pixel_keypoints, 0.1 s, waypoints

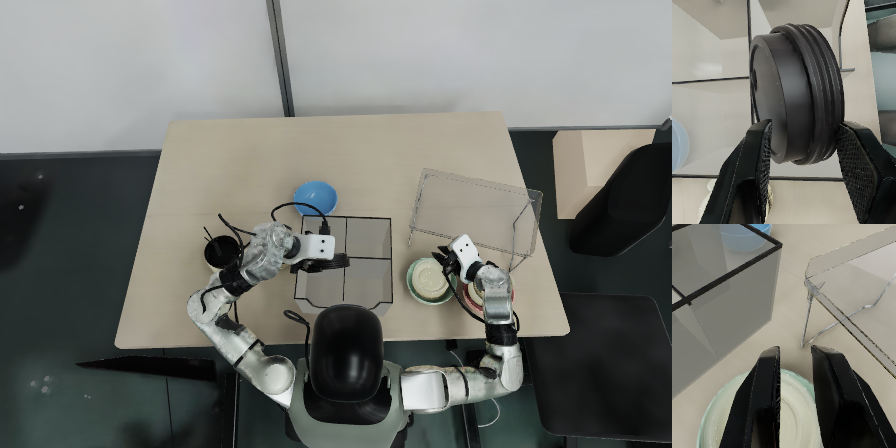R 252 71 1010, -56 -35 75, 76 -59 29, 18. L -35 85 911, 53 33 78, -7 93 -35, 34. Camera 1078, -1 -50 -86

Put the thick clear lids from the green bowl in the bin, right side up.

R644573505599553510611537511 L453537514480567526483554512
